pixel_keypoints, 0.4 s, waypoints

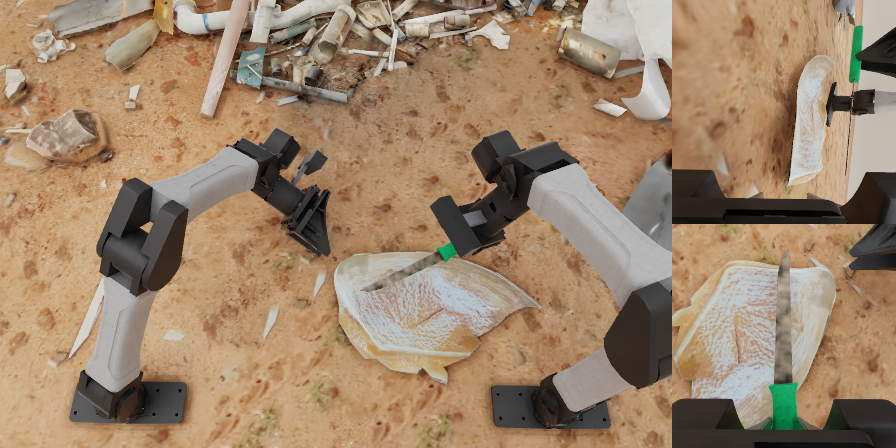R 229 36 847, -45 52 73, -44 -84 33, 23. L -30 51 901, 78 58 26, 34 -4 -94, 44. Camera 910, -1 -39 -92

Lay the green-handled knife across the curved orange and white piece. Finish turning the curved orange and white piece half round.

R663547526627613512618601503 L388436365451491429435479417
